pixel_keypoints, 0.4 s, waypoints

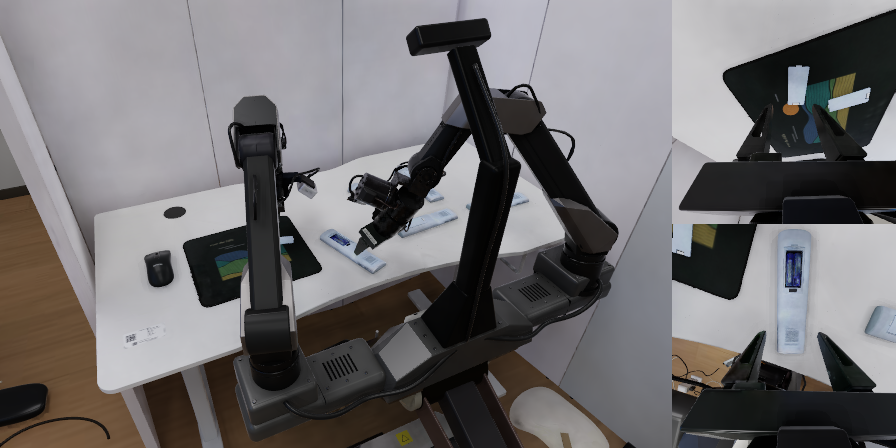R 76 47 1024, -35 50 79, 72 -40 57, 68. L -147 -3 1101, 1 80 60, 15 59 -80, 51. Camera 694, 0 -81 -59

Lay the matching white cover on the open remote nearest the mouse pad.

R555514525518564522545538524 L436459516442532518441509512
